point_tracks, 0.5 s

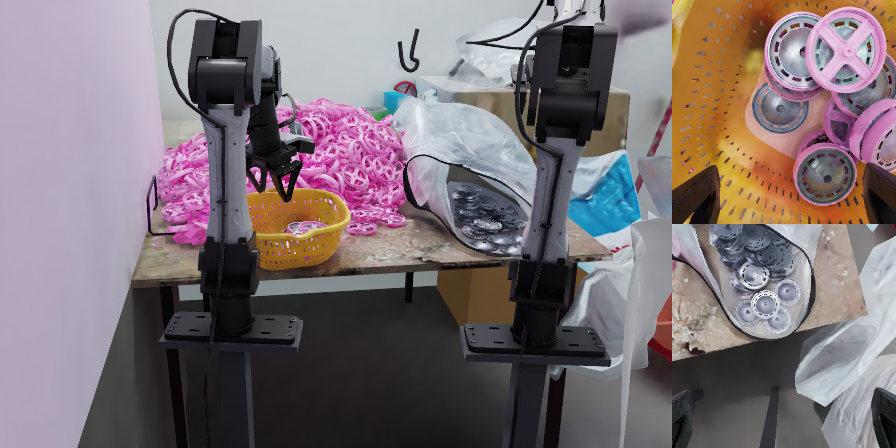R 368 -198 1132, 3 66 75, 100 3 -7, 98. L -121 -66 1274, 11 87 47, 70 27 -66, 76. Camera 554, 1 -92 -38
0: (564.8, 49.4, 1.042)
1: (514.2, 108.5, 1.136)
2: (583.8, 109.8, 1.128)
10: (263.8, 131.9, 1.217)
11: (289.7, 196.1, 1.242)
12: (258.2, 184.3, 1.306)

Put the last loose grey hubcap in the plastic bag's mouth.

0: (564.8, 49.3, 1.042)
1: (514.1, 108.4, 1.136)
2: (583.8, 109.7, 1.128)
10: (266.5, 166.7, 1.253)
11: (288.9, 229.8, 1.274)
12: (257.9, 216.4, 1.337)
